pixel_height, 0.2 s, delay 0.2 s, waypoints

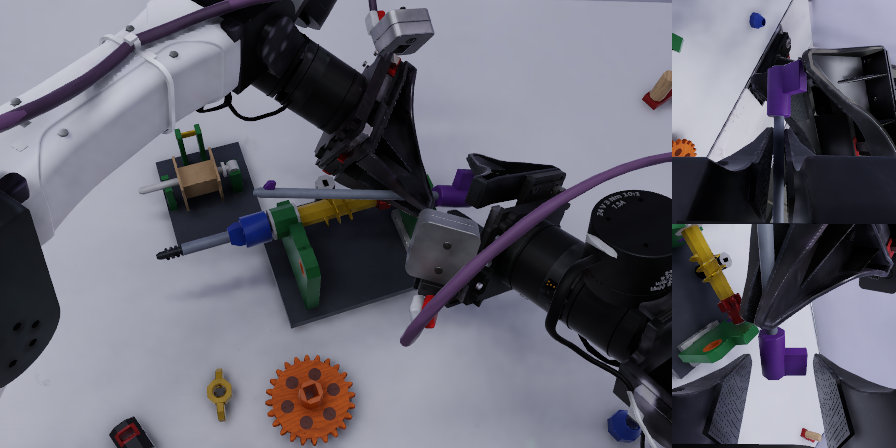R 138 503 302, -62 34 71, 19 -81 55, 49. L 95 495 294, 85 43 -30, 40 -90 -17, 8. Camera 706, 5 88 47, 100 -5 0

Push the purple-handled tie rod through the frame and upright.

R474197208500499500501 L423198203507498502492
